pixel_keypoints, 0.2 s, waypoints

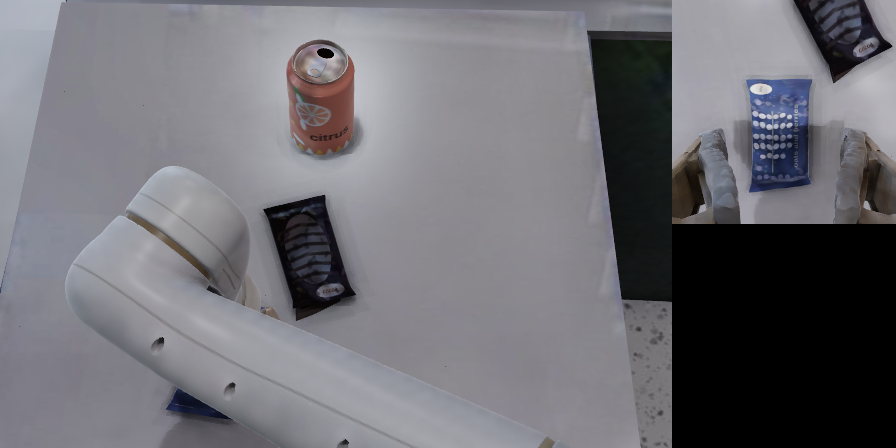R -102 105 976, 7 29 95, 97 20 -13, 94. Camera 926, 0 -52 -85

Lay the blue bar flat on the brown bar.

R361638499325659499445700499
